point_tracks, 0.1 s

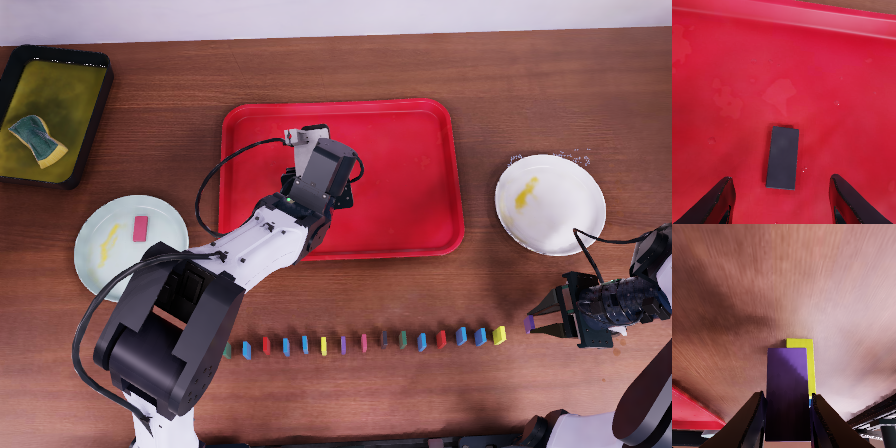R 297 145 839, -56 33 76, 7 93 -35, 19. L -22 -83 934, 6 -38 92, 99 -12 -12, 46. Camera 902, 0 -36 -93
0: (614.0, 304.2, 0.749)
1: (535.2, 308.9, 0.846)
2: (540.5, 335.6, 0.833)
10: (315.2, 198.2, 0.824)
11: (342.2, 170.5, 0.930)
12: (302.6, 175.9, 0.938)

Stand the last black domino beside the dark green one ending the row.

0: (615.0, 313.1, 0.759)
1: (533.5, 316.0, 0.851)
2: (537.5, 338.2, 0.840)
10: (321.7, 197.4, 0.836)
11: (346.2, 167.7, 0.941)
12: (306.5, 169.0, 0.945)
